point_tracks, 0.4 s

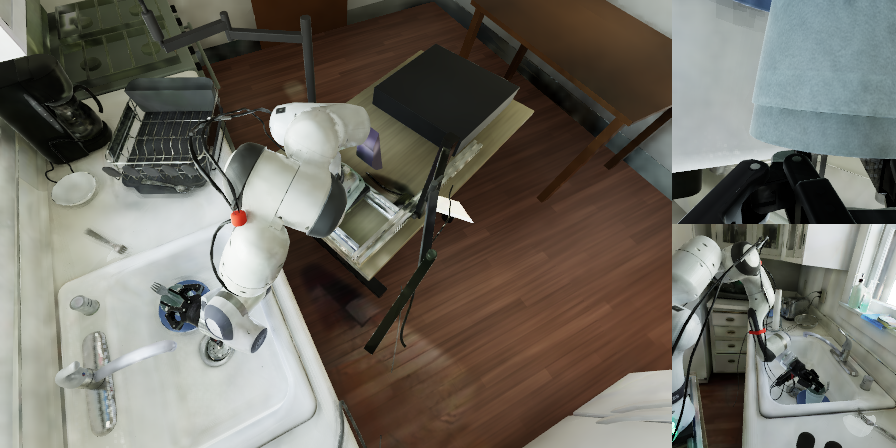R -497 220 946, -88 -23 41, -39 85 -36, 37. Camera 904, 0 -48 -87
0: (198.0, 311.2, 0.896)
1: (175.1, 288.8, 0.956)
2: (164.2, 306.5, 0.935)

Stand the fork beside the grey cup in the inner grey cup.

0: (201.8, 312.4, 0.854)
1: (179.9, 289.7, 0.921)
2: (168.5, 308.2, 0.900)
